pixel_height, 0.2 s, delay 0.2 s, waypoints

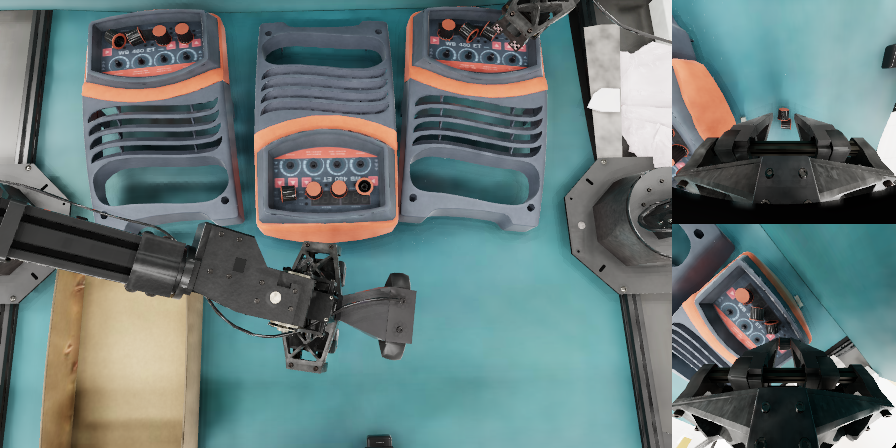R 266 578 409, -11 99 12, 67 -1 74, 18. L -8 638 13, 14 99 -2, -12 0 -99, 34. Camera 675, 1 98 20, 100 -1 0

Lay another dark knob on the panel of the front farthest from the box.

R516031090499501499486 L322308020500501502501
